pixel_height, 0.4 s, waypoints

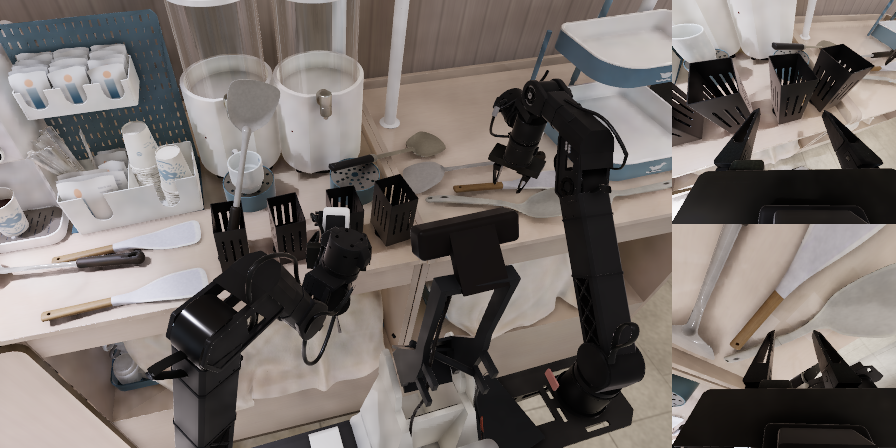R 393 713 766, 6 99 10, 82 1 -57, 49. L 7 647 551, 7 34 94, 100 -2 -7, 80. Camera 769, 0 74 67, 100 0 0

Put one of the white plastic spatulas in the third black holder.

R511187060493556515503 L329232144498503500501
